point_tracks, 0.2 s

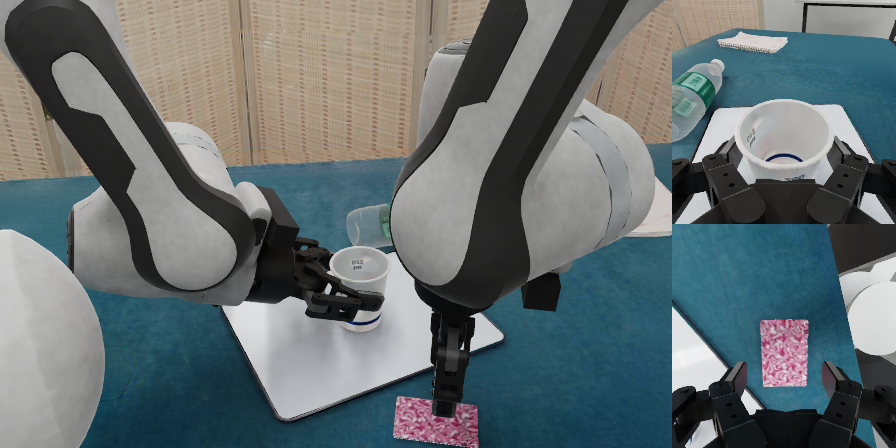R 108 152 619, 0 85 52, -17 52 -84, 66. L 29 70 755, 85 16 51, 38 49 -79, 74. Camera 522, 0 -85 -53
0: (457.0, 279.5, 0.556)
1: (446.2, 347.4, 0.655)
2: (443.9, 410.2, 0.583)
10: (270.3, 269.8, 0.694)
11: (376.5, 304.7, 0.718)
12: (344.3, 261.0, 0.792)

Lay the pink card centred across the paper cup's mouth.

0: (451.8, 308.4, 0.572)
1: (441.6, 368.9, 0.672)
2: (438.8, 434.0, 0.599)
10: (268.5, 269.6, 0.693)
11: (376.9, 307.3, 0.713)
12: (341.4, 258.5, 0.795)
